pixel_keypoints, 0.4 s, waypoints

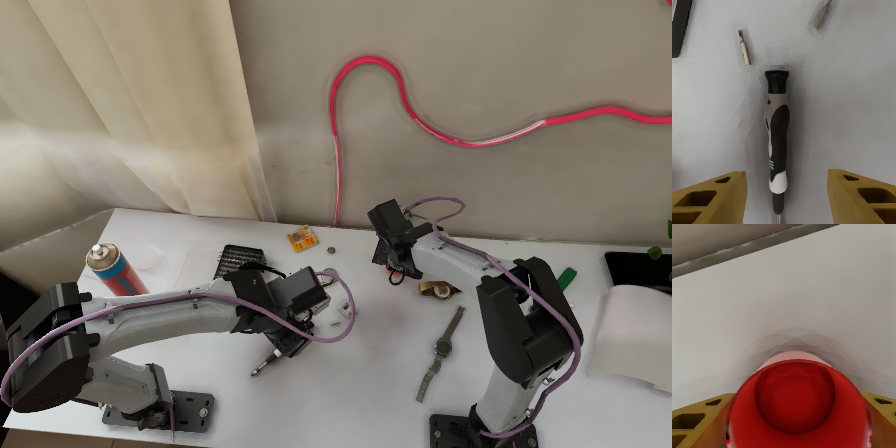R 145 80 943, 11 15 98, 94 30 -15, 57. L -88 213 812, 15 42 89, 69 60 -40, 41. Camera 878, 2 -53 -85

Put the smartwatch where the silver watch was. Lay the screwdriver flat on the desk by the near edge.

R565548501543544503585564498 L438642504461678506443648502
